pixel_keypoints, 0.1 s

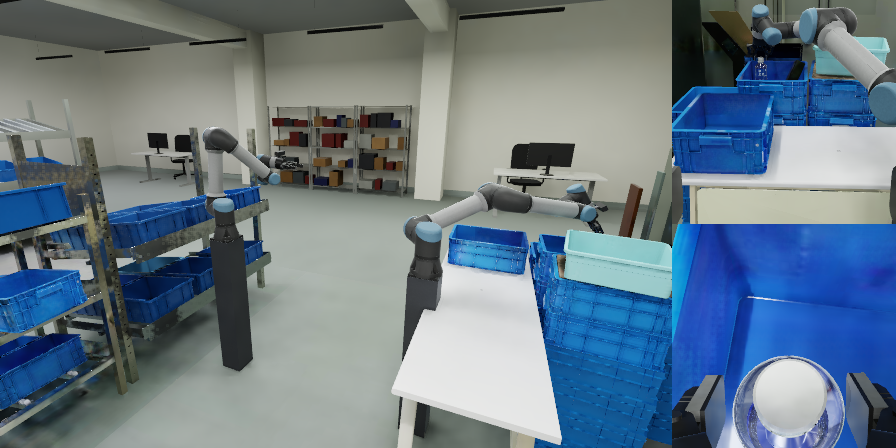R 1386 62 1892, 52 85 10, -28 28 -92, 51. L -235 -361 2284, 92 22 -32, -37 27 -89, 85. Camera 863, 0 -96 -29

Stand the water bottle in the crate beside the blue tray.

R753492501761519491763522510
